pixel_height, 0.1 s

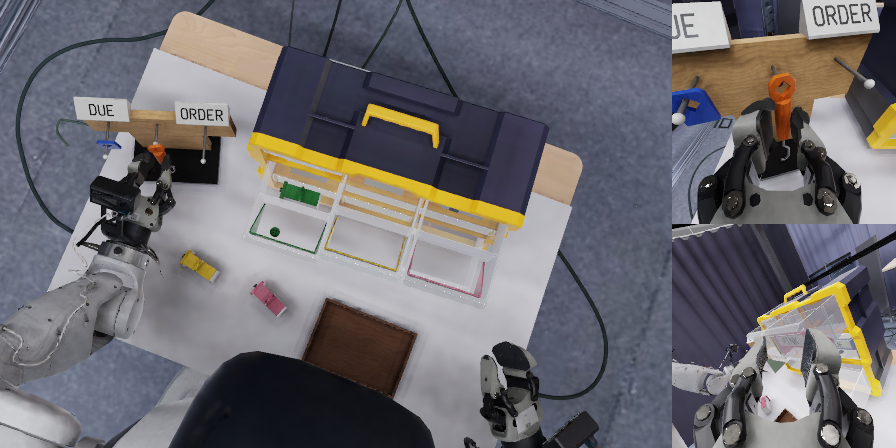R 217 1078 -9, -30 -36 89, 76 47 44, 37. L -283 1242 296, 29 6 96, 96 1 -29, 16. Camera 1376, 0 99 15, 100 0 0

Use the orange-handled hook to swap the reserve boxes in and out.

R499355298500500500501 L158155134500500500484
